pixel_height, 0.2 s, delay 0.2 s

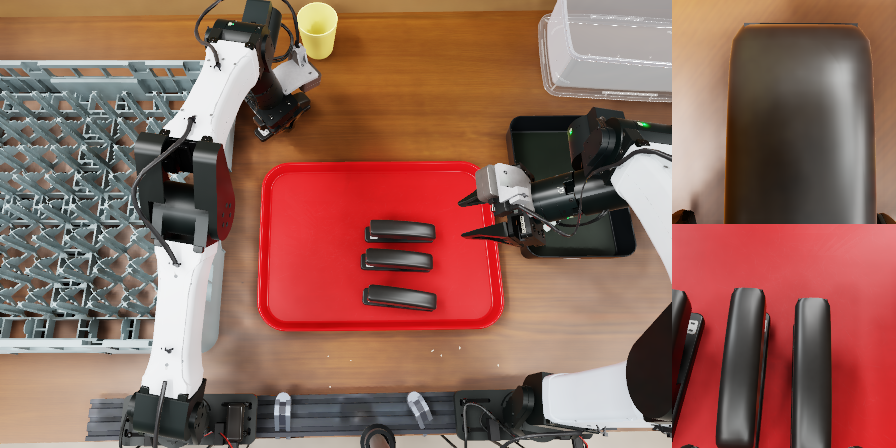R 190 625 209, -78 62 -3, -2 2 100, 46. L -107 771 464, 15 98 12, 64 0 -77, 56. Camera 785, 0 95 31, 100 0 0

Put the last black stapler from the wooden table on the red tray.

R469219160500500500501 L280117012499500500497
